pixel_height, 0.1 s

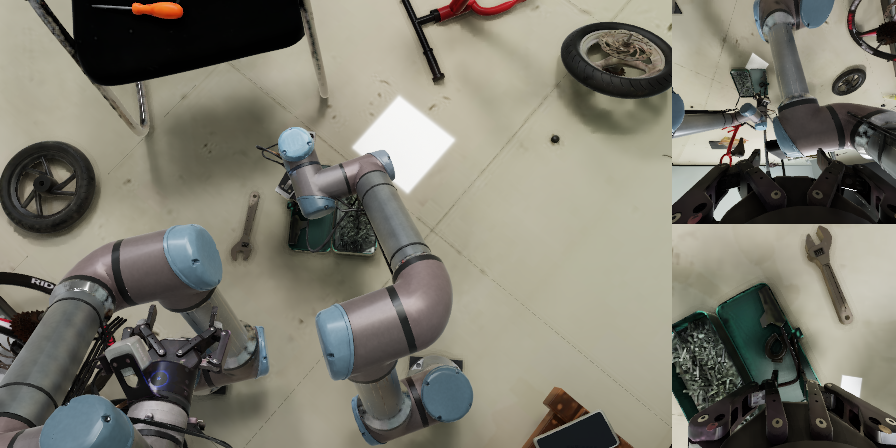R -135 1383 399, 0 100 0, -82 0 57, 36. L -269 815 38, -4 59 81, -99 -11 3, 87. Camera 1439, -4 98 20, 100 4 0

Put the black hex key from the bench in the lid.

R322167049500524501464 L185309623500500500501
